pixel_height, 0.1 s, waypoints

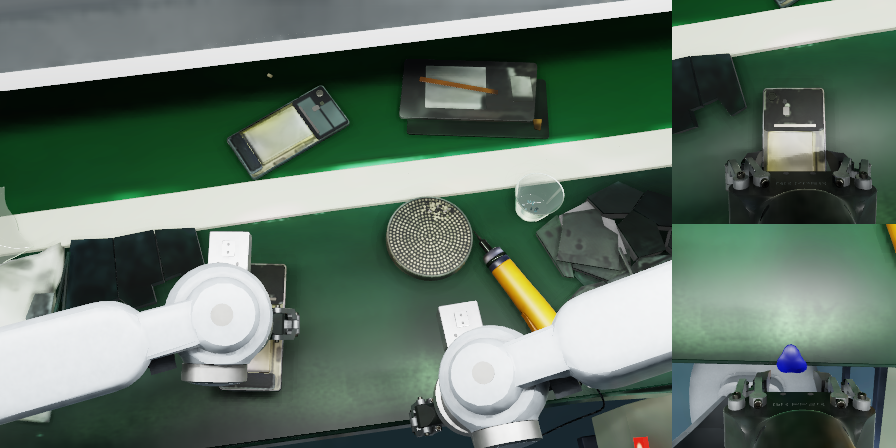R 134 986 120, 0 100 0, 99 0 15, 51. L -104 970 239, 1 97 23, 100 0 -2, 77. Camera 1002, 0 93 36, 100 0 0

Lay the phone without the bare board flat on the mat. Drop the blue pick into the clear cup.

R446424014500500500501 L256325019500496500486
